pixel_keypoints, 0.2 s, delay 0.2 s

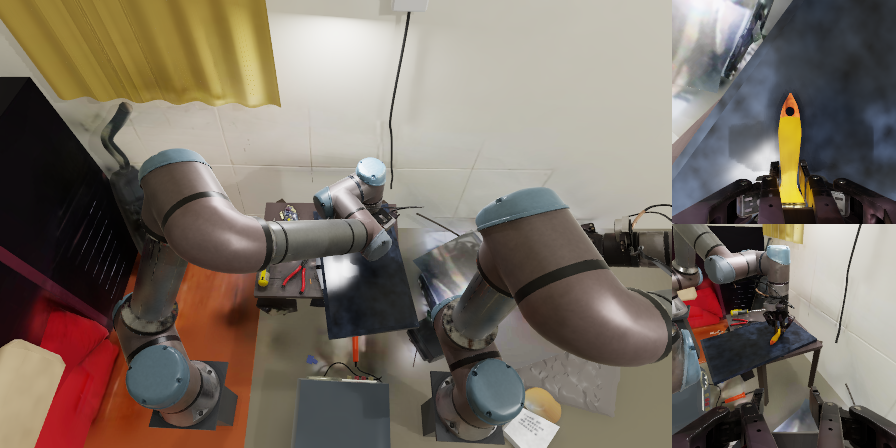R 510 63 904, -74 5 67, 41 -76 51, 50. L 87 38 1183, 0 55 83, -72 57 -38, 23. Camera 1044, 0 -55 -83

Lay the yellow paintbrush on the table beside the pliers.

R770538500708558498711520502 L530479482525515487529510480
